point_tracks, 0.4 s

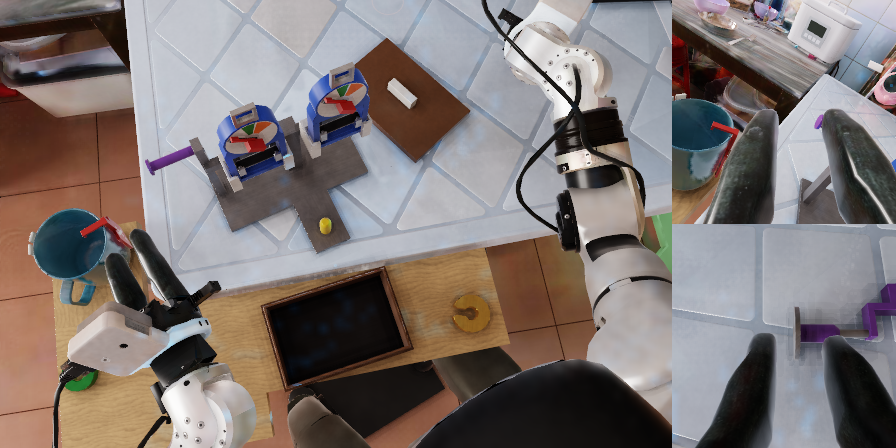R 249 -243 688, 26 -40 88, 86 51 -2, 23. L -191 25 477, -52 -81 27, 77 -58 -26, 23. Camera 680, 0 -25 -97
0: (531.6, 48.7, 0.583)
1: (511.4, 30.2, 0.688)
2: (539.9, 46.9, 0.687)
10: (183.5, 368.5, 0.445)
11: (141.9, 238.0, 0.471)
12: (110.2, 264.8, 0.483)

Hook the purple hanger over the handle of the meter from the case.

0: (529.7, 49.0, 0.611)
1: (509.5, 30.3, 0.716)
2: (537.7, 46.7, 0.716)
10: (183.5, 368.8, 0.445)
11: (142.5, 238.0, 0.471)
12: (110.3, 265.1, 0.483)
